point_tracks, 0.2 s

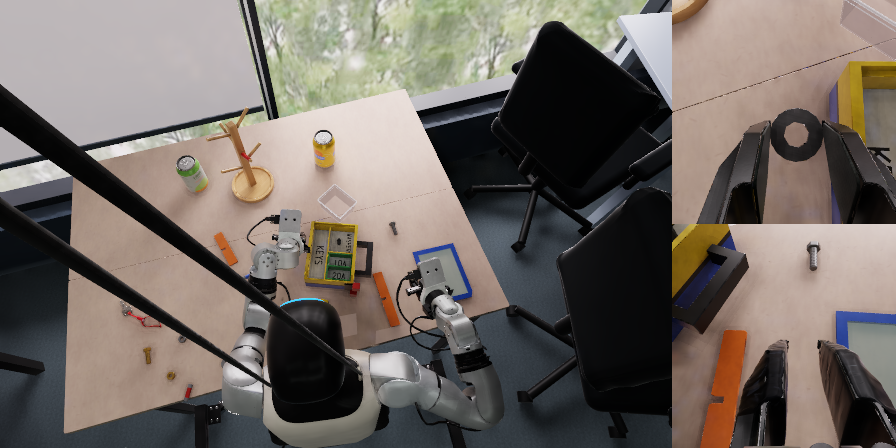R 193 122 999, -28 -44 86, 95 -28 17, 18. L -106 28 1056, 3 -27 96, 100 6 -1, 29. Camera 1041, -2 -46 -89
0: (438.6, 303.1, 0.896)
1: (407.4, 276.0, 0.996)
2: (421.5, 271.4, 1.002)
10: (288.6, 250.1, 0.941)
11: (304.5, 235.4, 1.056)
12: (285.6, 234.3, 1.057)

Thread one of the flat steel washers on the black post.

0: (440.0, 303.0, 0.892)
1: (409.4, 274.7, 0.992)
2: (423.9, 270.0, 0.997)
10: (321.2, 239.4, 0.943)
11: (322.6, 229.2, 1.061)
12: (315.0, 230.4, 1.060)
